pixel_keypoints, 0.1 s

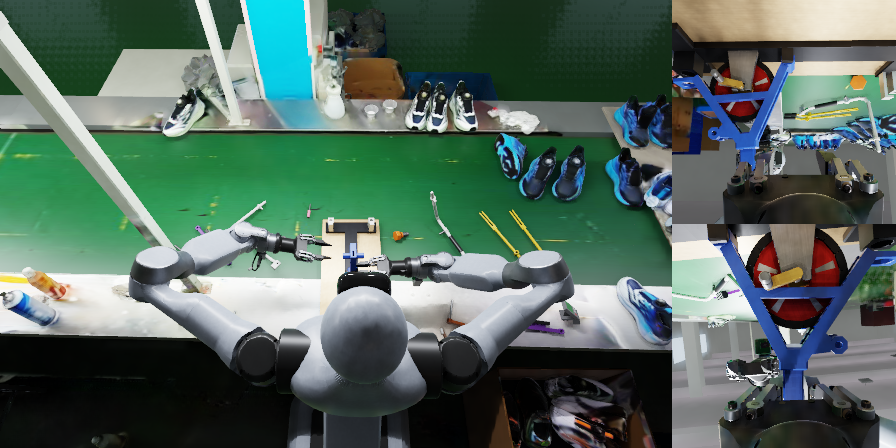R 59 150 1261, -100 3 4, 0 80 -60, 22. L -25 95 1303, 96 16 23, 0 -83 56, 48. Camera 1330, -1 -54 -84

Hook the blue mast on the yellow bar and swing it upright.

R553567499517565494518572505 L459533500493530498493552502
